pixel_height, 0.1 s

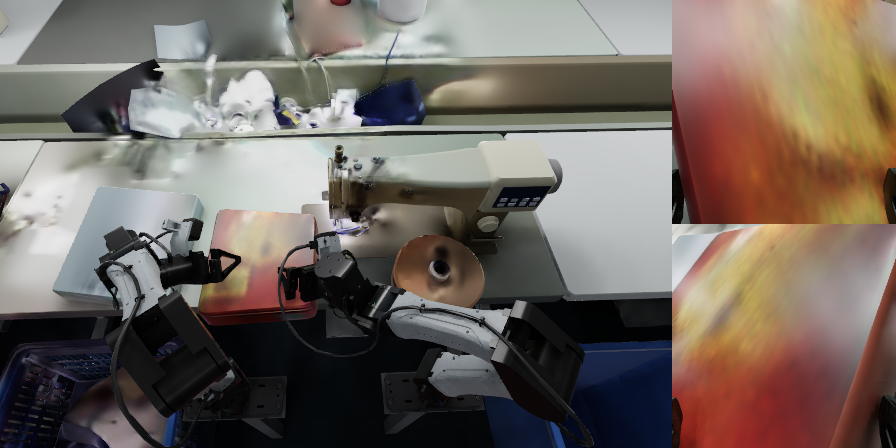R -69 735 379, -61 48 63, 79 44 43, 98. L -251 738 397, 56 62 55, 82 -52 -25, 98. Camera 881, 1 83 56, 100 -1 0

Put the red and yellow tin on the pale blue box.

R276264174501481507500 L205245183518501496500
